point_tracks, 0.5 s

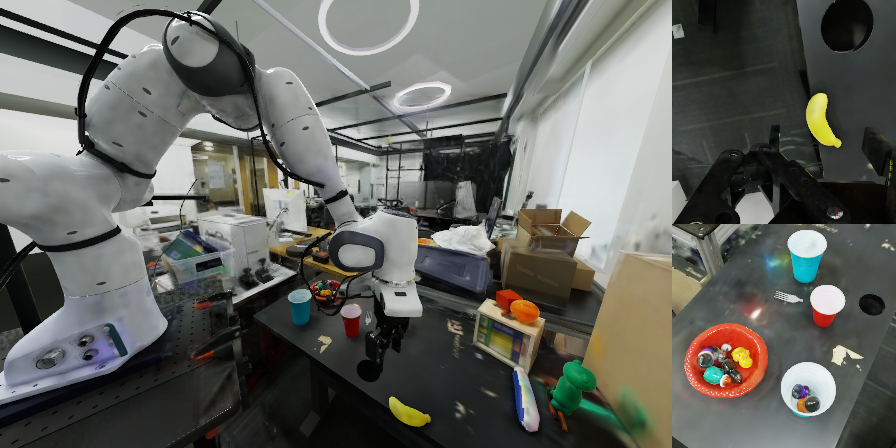R 122 315 444, 0 98 20, 74 -13 65, 69. Camera 559, -1 -98 -21
0: (390.4, 312.4, 0.420)
1: (376.0, 369.6, 0.415)
2: (397.5, 346.9, 0.473)

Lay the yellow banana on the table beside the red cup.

0: (400.3, 328.6, 0.423)
1: (385.2, 384.5, 0.420)
2: (408.1, 361.7, 0.474)
